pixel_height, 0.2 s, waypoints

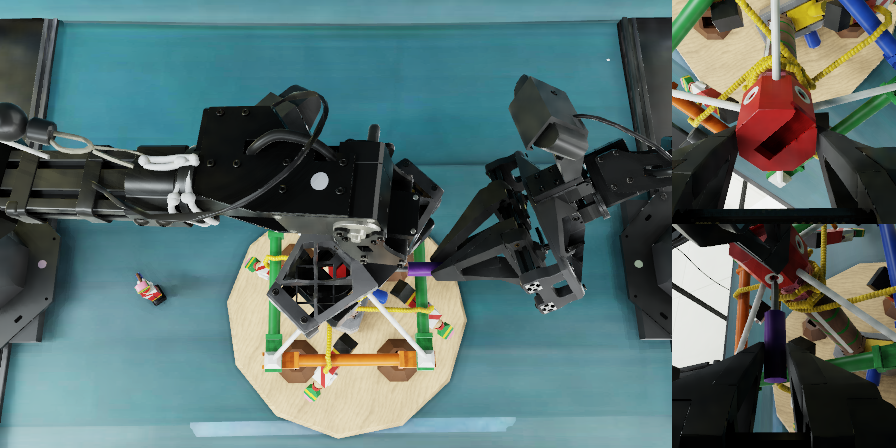R 101 527 117, -83 48 -29, -1 51 86, 12. L 18 517 108, 0 100 0, 70 0 71, 42. Camera 775, 1 96 28, 100 -1 0

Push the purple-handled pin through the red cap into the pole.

R443264248500500500488 L353271258500500500490
